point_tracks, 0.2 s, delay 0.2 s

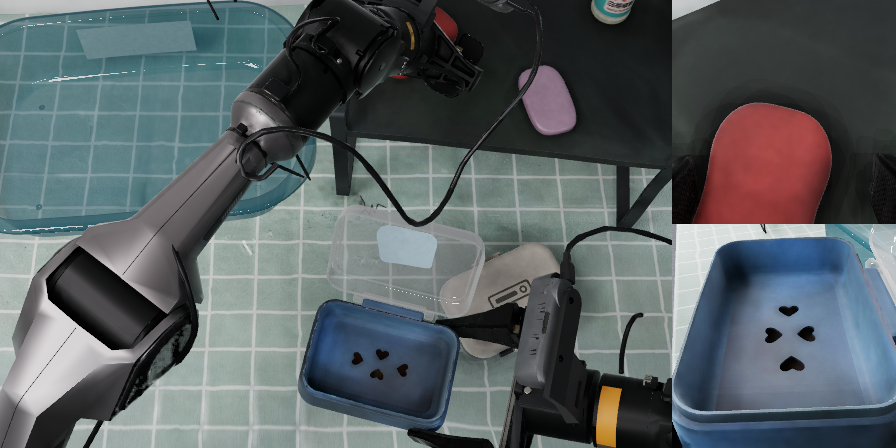R 86 131 744, -89 -8 45, 27 -89 38, 88. L 89 -178 854, 36 -20 91, 82 54 -21, 73. Camera 890, 0 -38 -93
0: (585.4, 405.1, 0.689)
1: (424.3, 444.3, 0.723)
2: (453.4, 320.9, 0.764)
10: (390.0, 39.9, 0.745)
11: (469.7, 62.4, 0.844)
12: (388.6, 14.8, 0.864)

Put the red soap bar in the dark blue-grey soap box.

0: (585.3, 405.1, 0.689)
1: (430.0, 419.9, 0.731)
2: (448.1, 343.1, 0.756)
10: (389.4, 41.0, 0.739)
11: (469.7, 65.8, 0.838)
12: (389.0, 18.0, 0.859)
